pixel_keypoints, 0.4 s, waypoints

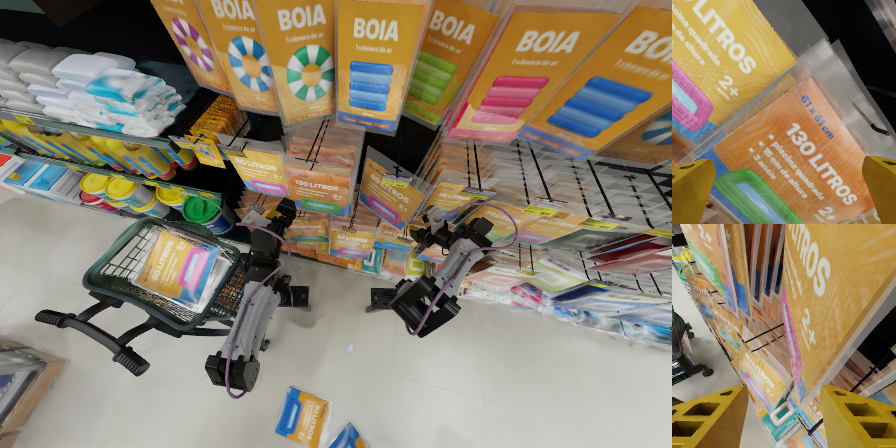R 286 -3 745, -53 -44 73, 77 -60 20, 45. L -191 -68 723, 5 -88 47, 61 -35 -72, 94. Camera 1731, -1 -43 -90

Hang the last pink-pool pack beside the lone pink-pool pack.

R593514389550501370565483402 L417516502414461549420502540
